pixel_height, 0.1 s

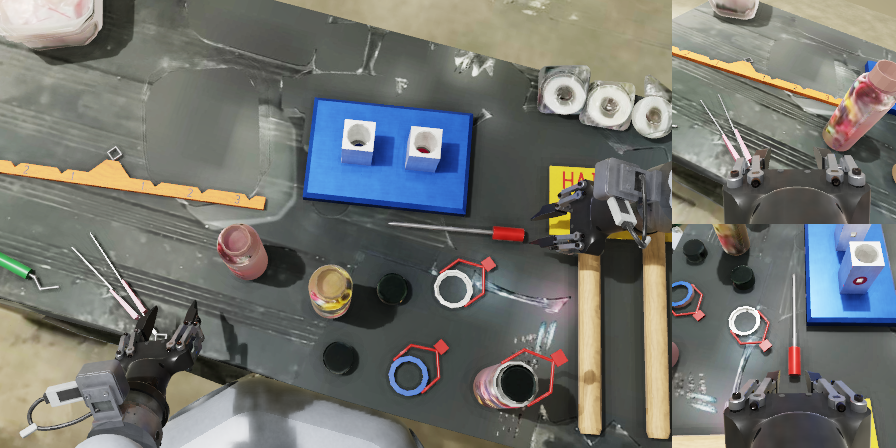R 269 1072 234, -43 90 4, 10 1 99, 32. L -210 1066 128, 7 72 69, 97 -20 12, 54. Camera 1134, 0 98 22, 100 0 0

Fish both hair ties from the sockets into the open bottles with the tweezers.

R536230062500500500501 L157307064493483499494
